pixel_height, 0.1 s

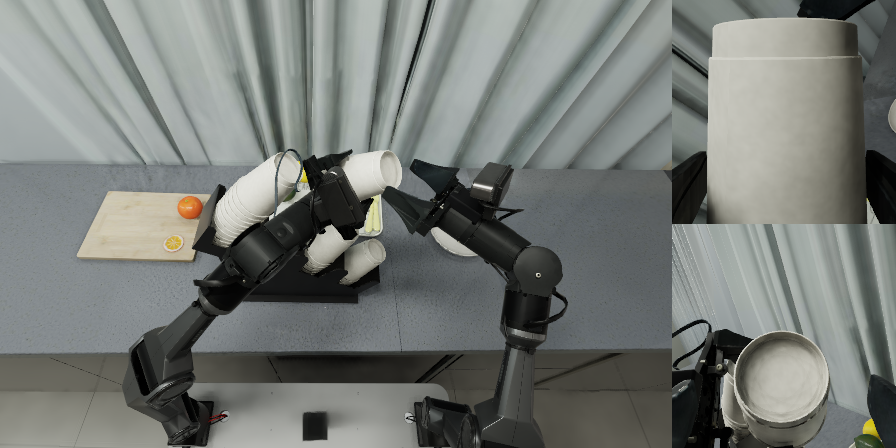R 118 404 357, -77 -10 63, 59 27 76, 90. L 44 445 392, 62 16 77, 45 74 -51, 80. Camera 883, 2 83 56, 100 -3 0

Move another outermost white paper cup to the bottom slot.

R392175477500501498493 L355179438500500500494
